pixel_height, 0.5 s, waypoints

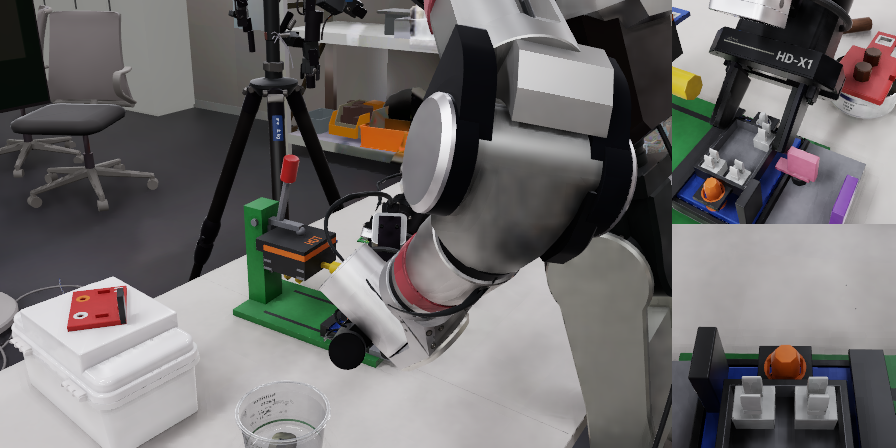R 58 533 941, -44 57 -69, -84 0 54, 50. L 69 431 777, 8 42 90, 100 0 -9, 60. Camera 590, 0 39 92, 100 0 0

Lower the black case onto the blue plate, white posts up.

R371302053500500500489 L386294159500500500501
